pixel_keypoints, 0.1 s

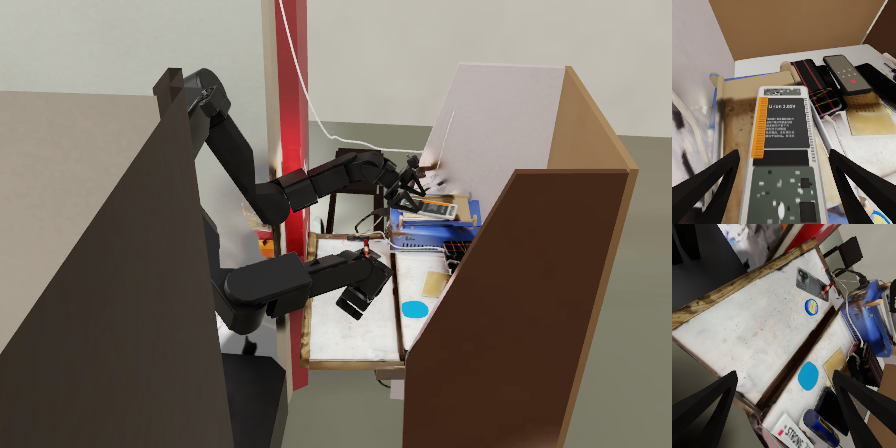R 63 161 1727, -5 22 97, 59 -78 21, 96. L 235 -65 2061, 79 60 11, -30 53 -79, 88. Camera 1285, 0 -83 -56

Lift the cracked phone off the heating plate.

R531589500511631500541569500 L548431502576484505584457501
